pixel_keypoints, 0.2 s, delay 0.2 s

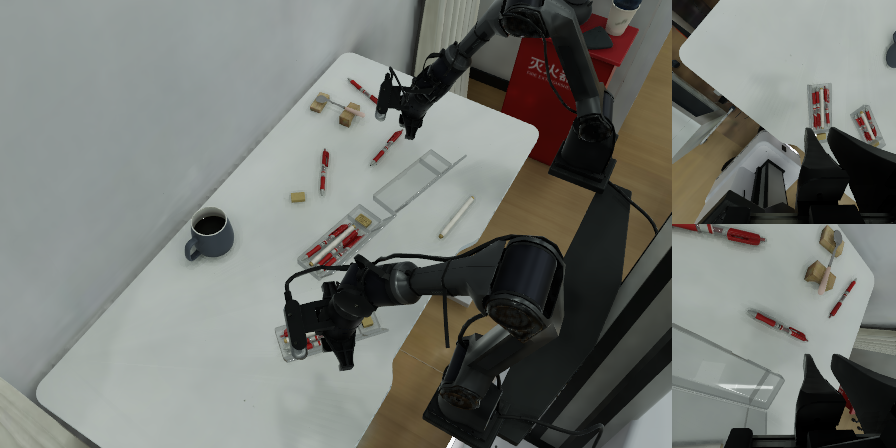R 166 -253 1553, -13 16 98, 14 -97 18, 29. L -16 196 1105, -23 48 85, -21 -88 44, 24. Camera 1232, 0 -58 -82

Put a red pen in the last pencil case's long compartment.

R567288536550335529558307534 L508634500488652501493692499
